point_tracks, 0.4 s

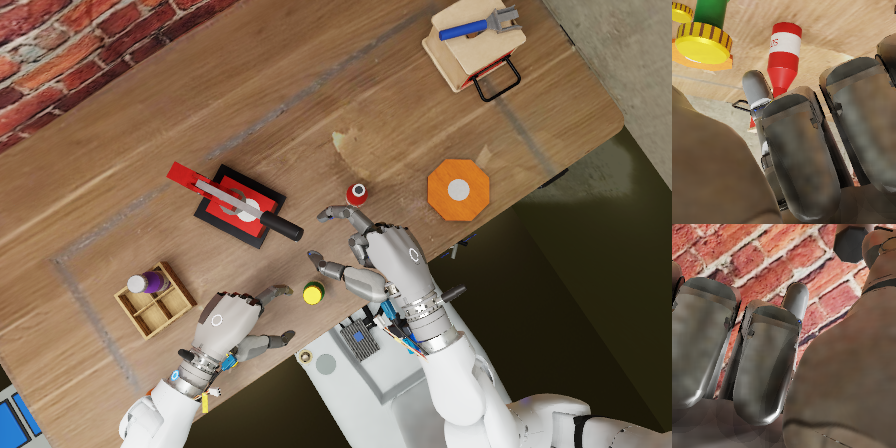R -22 20 641, -86 -18 48, -26 96 -9, 42, tips -69 -136 233, -65 -187 234, -33 -144 134, -12 -146 130, 7 -153 122. L -93 165 818, 55 4 84, -5 -100 8, 62, tips -63 127 220, -62 202 221, -24 149 122, -4 151 119, 16 156 110. Camera 979, 1 -7 -100
0: (397.4, 255.8, 0.583)
1: (326.1, 217.2, 0.644)
2: (315.0, 258.3, 0.638)
3: (-0.069, -0.136, 0.233)
4: (-0.065, -0.187, 0.234)
5: (-0.033, -0.144, 0.134)
6: (-0.012, -0.146, 0.130)
7: (0.007, -0.153, 0.122)
10: (237.8, 323.3, 0.717)
11: (284.6, 291.1, 0.821)
12: (286.4, 336.3, 0.814)
13: (-0.063, 0.127, 0.220)
14: (-0.062, 0.202, 0.221)
15: (-0.024, 0.149, 0.122)
16: (-0.004, 0.151, 0.119)
17: (0.016, 0.156, 0.110)

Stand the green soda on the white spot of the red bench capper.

0: (388.8, 259.7, 0.584)
1: (318.5, 220.2, 0.644)
2: (306.1, 262.6, 0.636)
10: (237.8, 323.3, 0.717)
11: (284.6, 290.3, 0.821)
12: (286.6, 337.1, 0.814)
13: (-0.063, 0.128, 0.220)
